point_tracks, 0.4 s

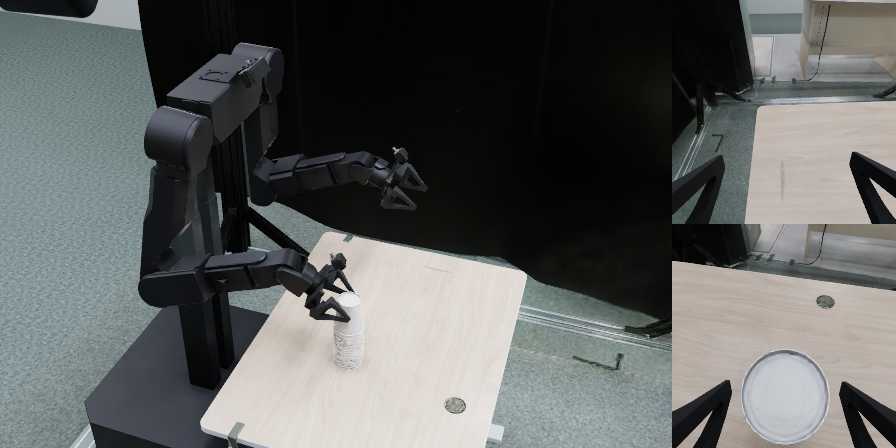R 27 186 1745, 81 54 22, -15 56 -81, 85. L 215 -72 2022, 87 49 -9, -37 52 -77, 99. Camera 1309, 0 -83 -56
0: (304.7, 277.9, 1.718)
1: (350.7, 291.0, 1.788)
2: (344.4, 320.7, 1.703)
10: (377.6, 174.7, 2.033)
11: (410.5, 207.9, 1.976)
12: (423.4, 185.9, 2.068)

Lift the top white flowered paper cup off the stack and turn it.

0: (304.8, 277.8, 1.718)
1: (350.3, 293.5, 1.780)
2: (345.1, 317.9, 1.710)
